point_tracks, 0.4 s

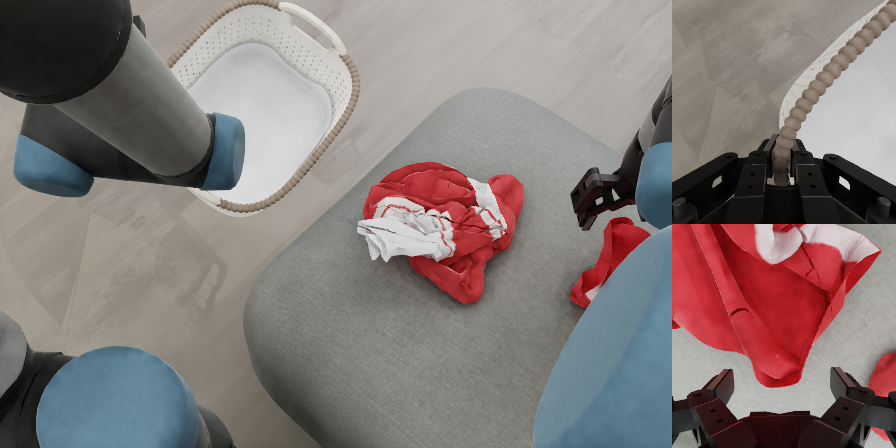R 347 -4 885, -1 51 86, -100 2 -2, 85. L -262 -130 998, 1 22 97, 99 -17 3, 9. Camera 1195, 1 -51 -86
0: (661.3, 163.4, 0.782)
1: (665.5, 219.9, 0.886)
2: (579.5, 222.0, 0.884)
10: (117.2, 93.5, 0.881)
11: (154.3, 126.9, 0.998)
12: (133.1, 130.3, 0.997)

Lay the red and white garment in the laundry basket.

0: (643.6, 123.5, 0.718)
1: (643.4, 175.8, 0.832)
2: (563.9, 205.6, 0.811)
10: (117.2, 93.6, 0.881)
11: (151.1, 127.5, 0.998)
12: (136.3, 129.9, 0.997)
